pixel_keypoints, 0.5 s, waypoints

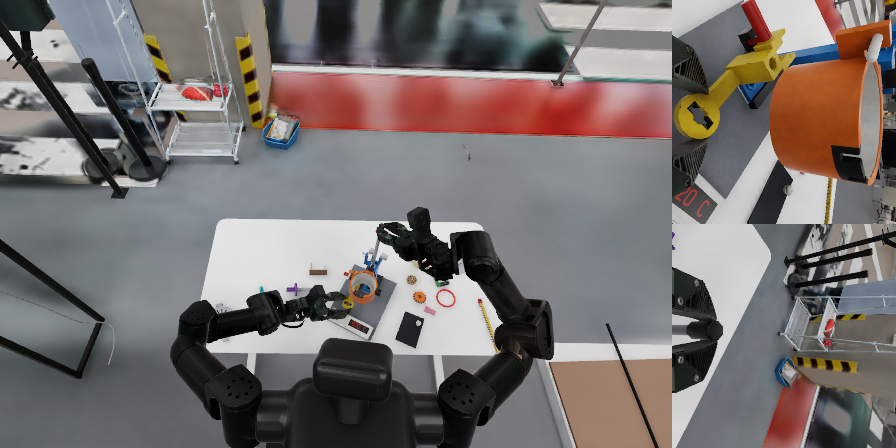R 140 13 1133, -48 -32 82, 84 -42 33, 18. L 43 302 1416, 81 3 59, 36 77 -53, 41. Camera 1399, 2 -56 -83

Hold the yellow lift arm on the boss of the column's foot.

R571528500543508503549504497 L493626505519627512517620497
